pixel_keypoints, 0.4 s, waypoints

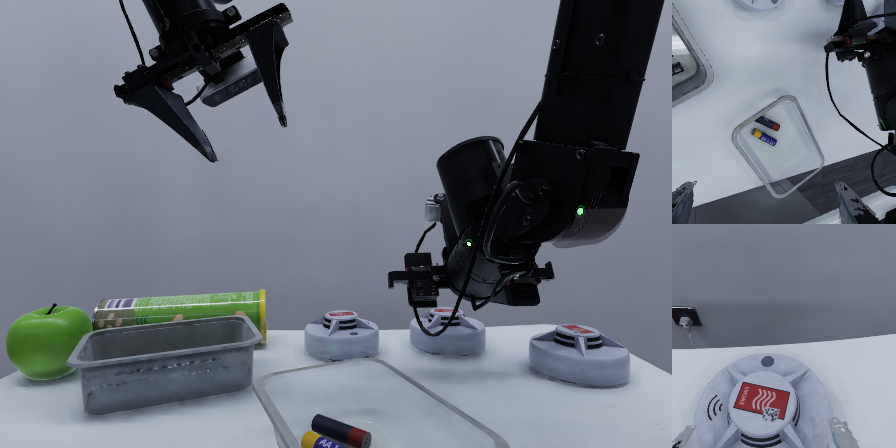R 146 88 521, 4 41 91, 100 -3 -3, 63. L -87 -87 395, 43 90 9, 90 -43 -7, 68. Camera 183, -2 -100 -4

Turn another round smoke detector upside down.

R633582564577620554646619550 L347179501451328500363394501
